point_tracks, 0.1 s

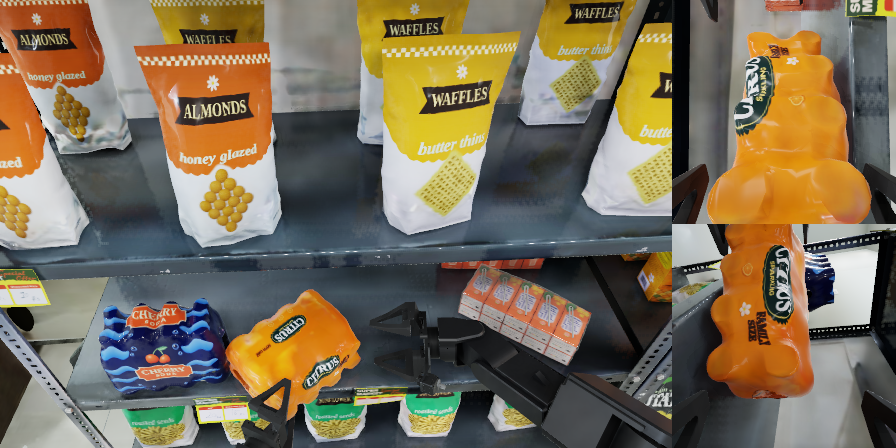R 79 221 904, -99 5 16, -13 -82 -56, 100. L -86 312 860, 40 -63 67, 1 73 68, 99. Camera 869, -2 -73 -68
0: (444.3, 342.5, 0.885)
1: (380.9, 364.1, 0.938)
2: (375.8, 320.0, 0.871)
10: (252.2, 464.8, 0.780)
11: (289.8, 415.5, 0.901)
12: (284.4, 382.8, 0.820)

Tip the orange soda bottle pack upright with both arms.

0: (438.4, 337.1, 0.895)
1: (376.4, 360.9, 0.945)
2: (370.1, 317.1, 0.878)
10: (253.0, 463.7, 0.782)
11: (290.2, 414.4, 0.903)
12: (284.8, 381.7, 0.821)
